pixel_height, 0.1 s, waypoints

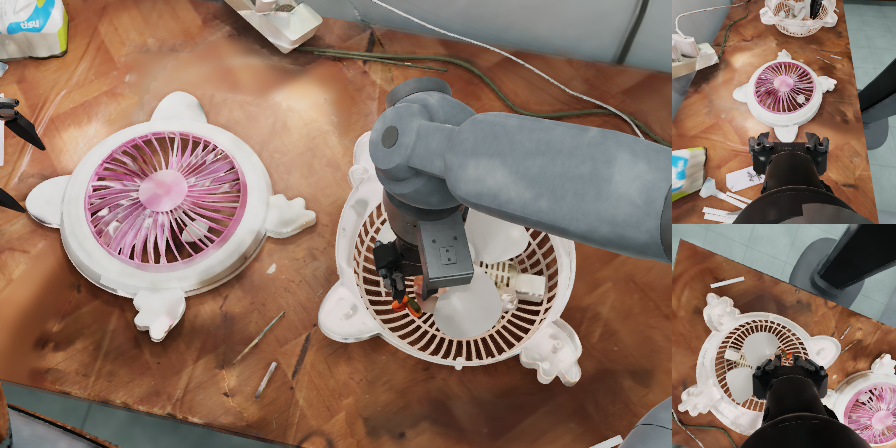R 84 929 422, 0 100 0, -99 0 -15, 24. L -360 927 576, 43 90 -4, -11 0 -99, 86. Camera 986, 0 87 48, 100 0 0

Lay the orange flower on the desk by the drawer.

R412298056500500500501 L033178059500499501499
